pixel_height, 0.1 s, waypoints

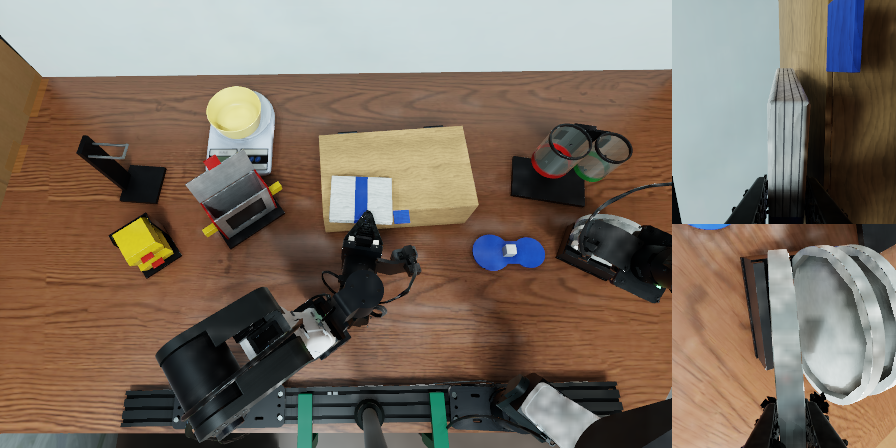R 469 660 176, 19 92 35, 45 -40 80, 8. L 40 675 261, 17 14 98, -3 99 -13, 14. Camera 799, -3 94 35, 100 3 0

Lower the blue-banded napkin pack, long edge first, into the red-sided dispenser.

R624261137499501500492 L367219124500499500490
